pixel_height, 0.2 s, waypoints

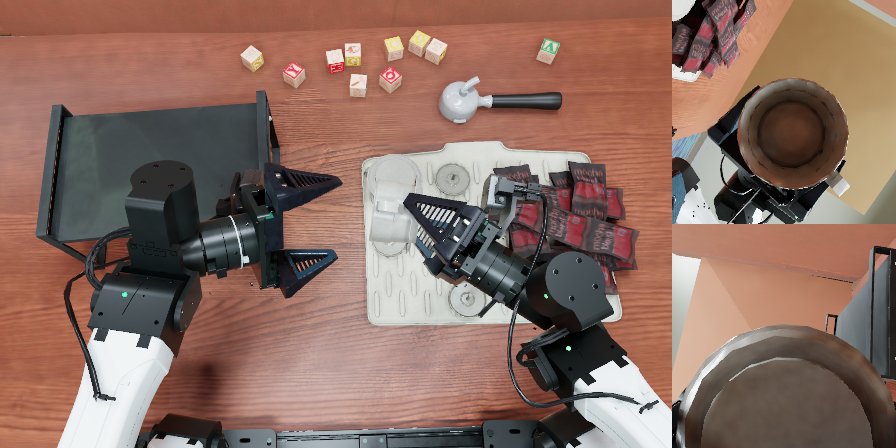R 69 605 235, -83 -6 55, 3 99 16, 93. L -29 591 226, 91 26 31, 7 -85 52, 100. Camera 895, -3 94 35, 100 3 0

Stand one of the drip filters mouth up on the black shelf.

R410217290500500500459 L351215299501500500500
